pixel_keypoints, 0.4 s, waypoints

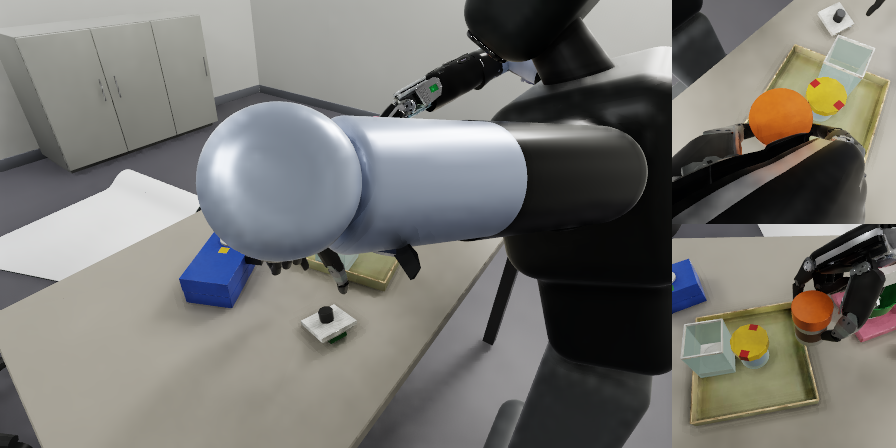R 100 -106 814, 3 98 -19, -100 3 -2, 43, tips 0 15 145, -8 75 134, -10 40 76, -28 43 76, -45 48 72. L -26 76 612, 35 72 59, -64 -28 72, 84, tips -21 -15 141, -11 80 132, 0 49 79, 16 48 69, 34 54 70. Camera 496, 0 -83 -56

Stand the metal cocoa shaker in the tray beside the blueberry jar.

R528397532537478532528479532i500500500m500500500r500500500 L453538535469607520505650502t500500500i500500500m500500500
